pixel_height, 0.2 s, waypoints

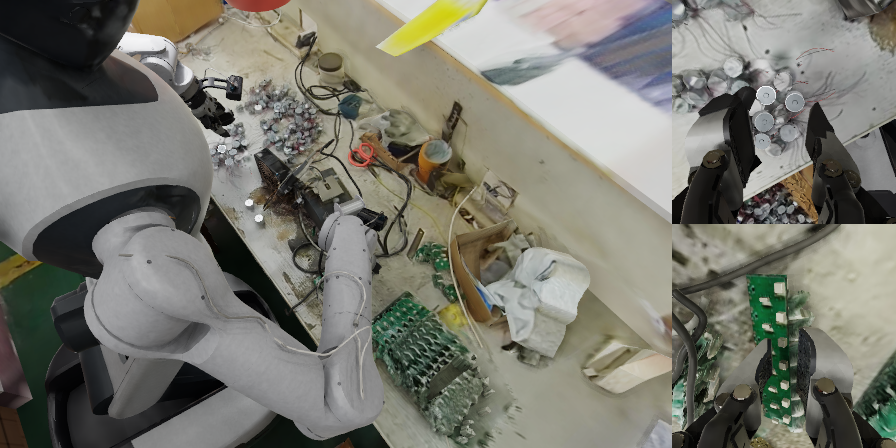R 69 954 445, 20 96 20, 89 -9 -45, 17. L -309 848 821, 42 90 3, 8 0 -100, 31. Camera 985, 0 86 52, 100 1 0

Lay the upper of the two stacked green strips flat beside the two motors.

R365270025500500500499 L226129138500500500499
